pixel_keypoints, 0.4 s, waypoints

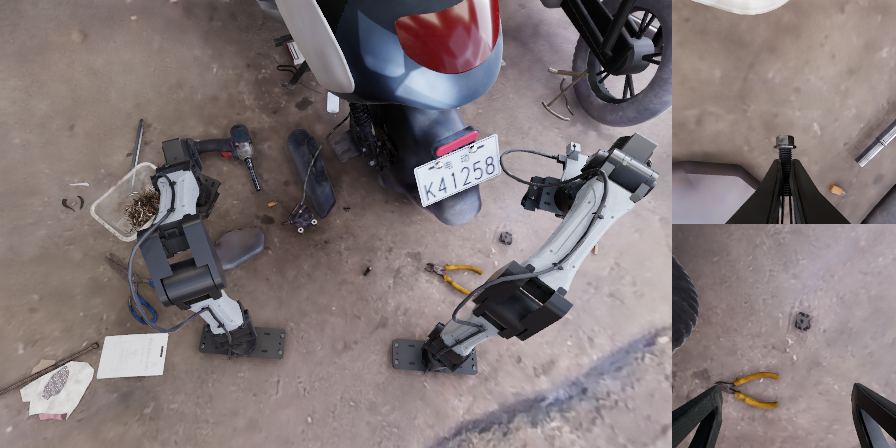R 443 -39 798, 3 9 100, 96 27 -5, 83. L -331 -55 982, -6 14 99, 38 -91 15, 8. Camera 952, 2 -46 -89

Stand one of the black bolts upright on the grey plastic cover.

R722461642681470625709507607 L347478463384491455383503454
